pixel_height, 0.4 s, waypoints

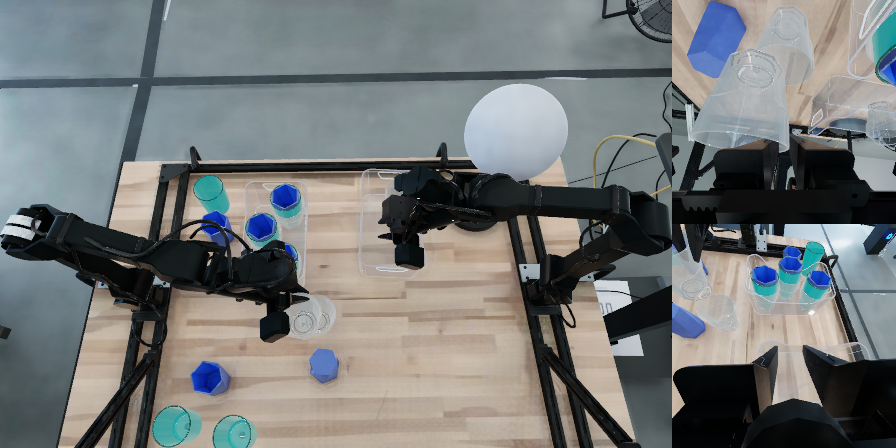R 94 814 379, -64 76 11, 4 -11 99, 28. L -71 826 240, 74 67 2, -11 10 99, 9. Camera 1018, -1 90 43, 100 1 0

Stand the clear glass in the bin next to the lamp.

R377244228500472496501 L322269200500478501491
